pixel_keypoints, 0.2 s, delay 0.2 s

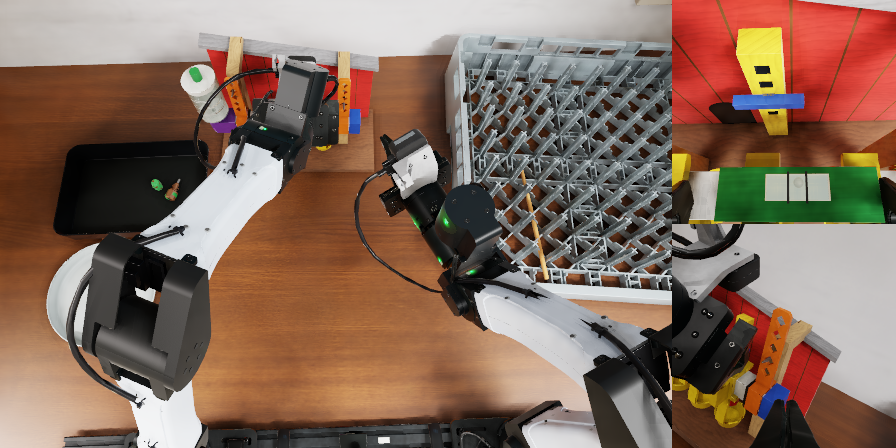R 74 -116 658, -45 -81 37, 86 -51 -6, 3. L -64 -188 766, -2 -43 90, 100 1 2, 87. Camera 792, 0 -36 -93

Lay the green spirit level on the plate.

R594479500545386500556376500 L458357461498328462430327466
